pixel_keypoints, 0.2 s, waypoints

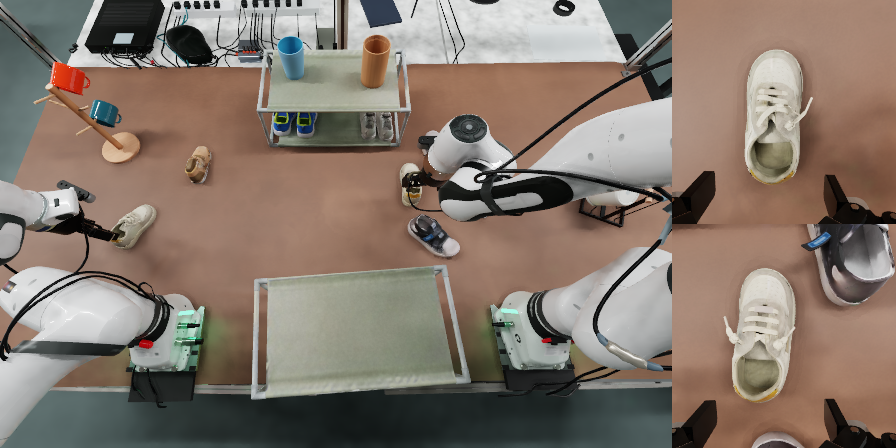R 273 -111 927, 2 22 98, 100 -1 -2, 89. L -693 20 888, 7 23 97, 90 40 -16, 89. Camera 932, -1 -35 -94

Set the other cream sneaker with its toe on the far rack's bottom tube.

R597426500568448500604447500 L232494501284519501256497501
